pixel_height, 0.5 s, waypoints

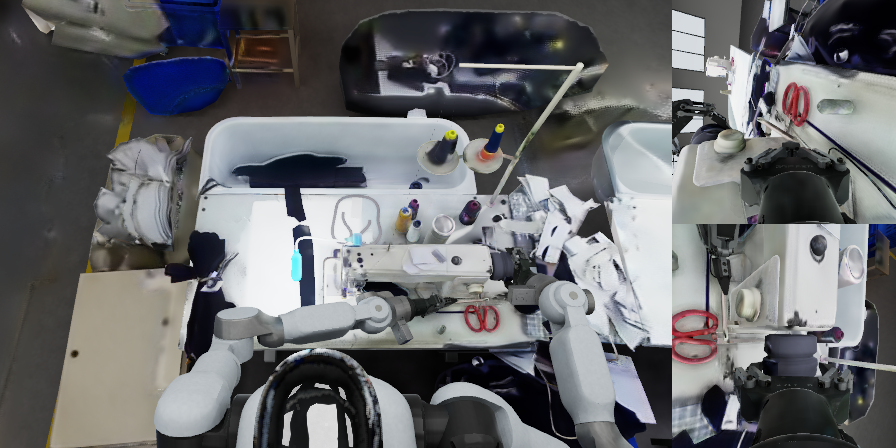R 458 1268 412, -10 80 59, 0 -59 81, 88. L 333 1364 330, 86 45 23, -41 89 -20, 0. Camera 1416, -1 92 39, 100 1 0

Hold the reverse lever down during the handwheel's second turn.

R505264147500500500484 L455302046499499502500
